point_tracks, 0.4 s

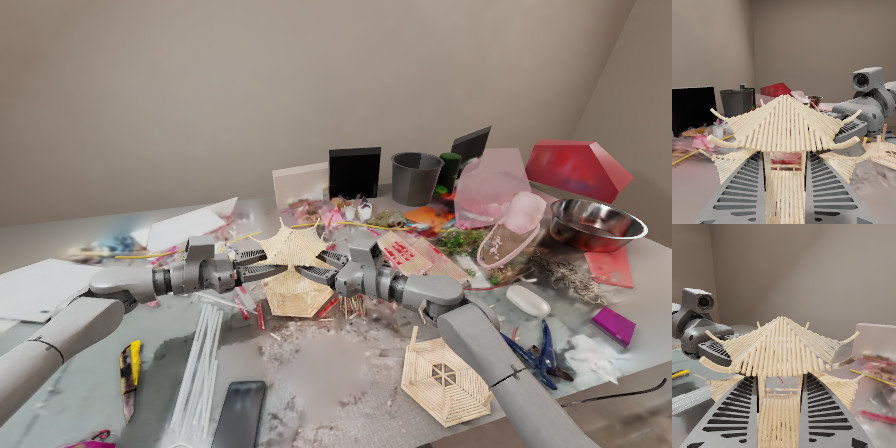R -74 94 698, -83 -16 53, 54 -47 70, 57. L -150 93 702, 87 -12 47, 47 48 -75, 55. Base. Camera 612, 0 -84 -54
0: (347.1, 272.3, 0.634)
1: (297.8, 269.4, 0.671)
2: (316.2, 252.5, 0.726)
10: (229.0, 269.1, 0.646)
11: (282.8, 268.7, 0.674)
12: (273.9, 252.1, 0.730)
base: (0.000, 0.000, 0.000)

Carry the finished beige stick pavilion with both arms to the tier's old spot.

0: (347.2, 264.6, 0.622)
1: (297.2, 261.7, 0.659)
2: (315.3, 245.8, 0.712)
10: (226.5, 261.3, 0.632)
11: (281.2, 260.7, 0.662)
12: (272.7, 245.0, 0.716)
